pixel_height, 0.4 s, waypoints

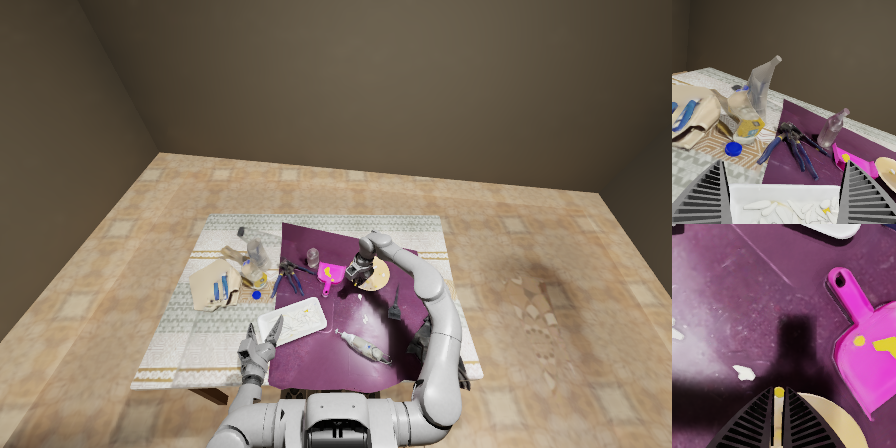R 137 1229 653, -8 100 -1, -67 -5 74, 10. L -239 1106 414, -2 36 93, 94 -32 14, 119. Camera 1289, 2 77 64, 100 -3 0

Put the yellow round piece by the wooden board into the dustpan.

R349278059497551516496
